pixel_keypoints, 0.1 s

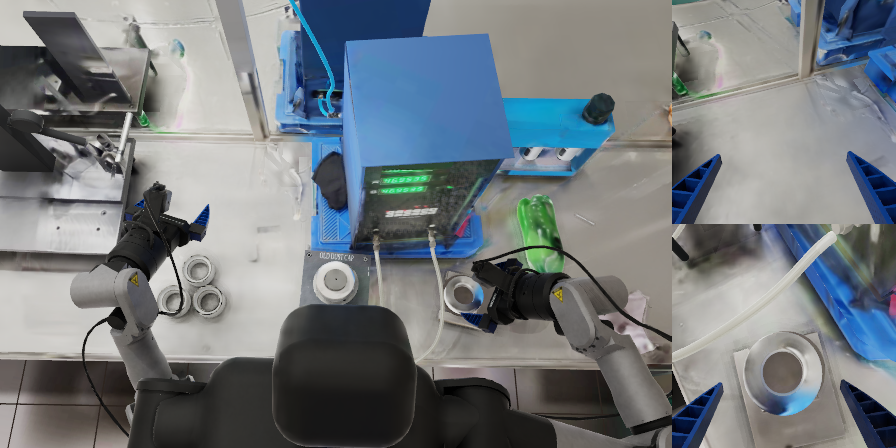R 304 152 1181, -45 8 89, 47 -83 30, 99. L -329 -43 1174, 24 -57 79, 96 27 -9, 102. Camera 1268, 0 -34 -94

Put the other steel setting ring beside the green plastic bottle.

R672609522623644520645571521
